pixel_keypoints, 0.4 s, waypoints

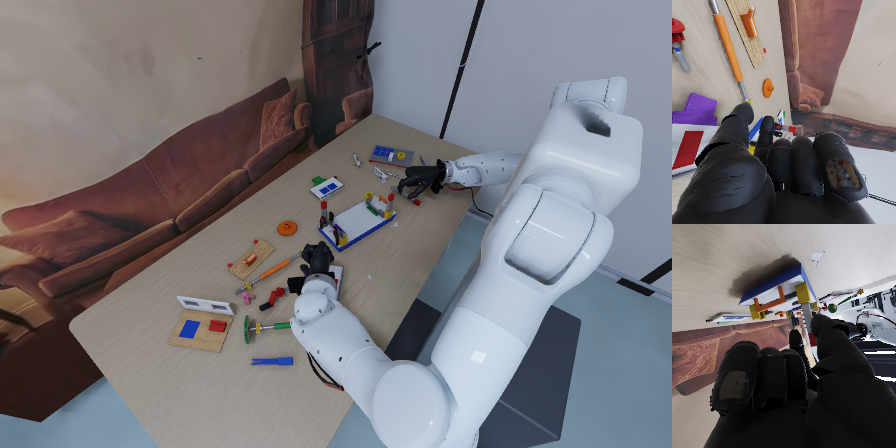R 247 -104 1091, -51 84 -20, 86 50 -7, 25, tips 8 -131 188, 6 -165 191, -6 -136 119, 4 -135 105, 26 -135 103. L -88 105 880, -46 22 86, 36 -84 41, 25, tips 16 135 191, 19 171 188, -2 143 106, 14 142 90, 39 133 86. Camera 843, 0 -67 -75

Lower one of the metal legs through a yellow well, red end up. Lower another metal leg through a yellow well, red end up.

R582411493565455515578461529i500500500 L464628416451617425451649424t501500500i500499499
